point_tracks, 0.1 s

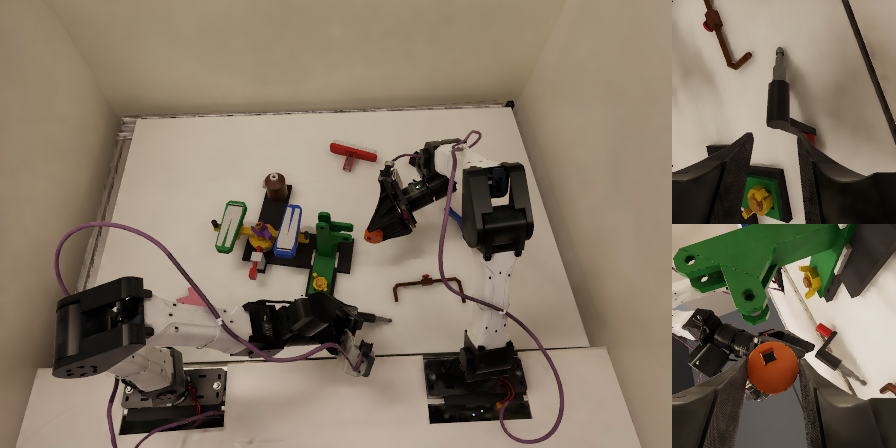R 85 15 944, -89 44 16, 39 52 76, 40. L 33 197 900, 77 13 63, -29 94 17, 36. Camera 945, -1 -51 -86
0: (425.5, 206.5, 0.925)
1: (370.5, 223.8, 0.921)
2: (379.3, 237.6, 0.967)
10: (305.1, 319.7, 0.824)
11: (348.0, 330.9, 0.905)
12: (356.0, 306.7, 0.895)

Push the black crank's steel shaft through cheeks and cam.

0: (425.3, 206.9, 0.926)
1: (371.3, 225.7, 0.927)
2: (378.4, 236.6, 0.964)
10: (307.5, 319.5, 0.827)
11: (350.2, 330.4, 0.907)
12: (358.0, 306.0, 0.898)
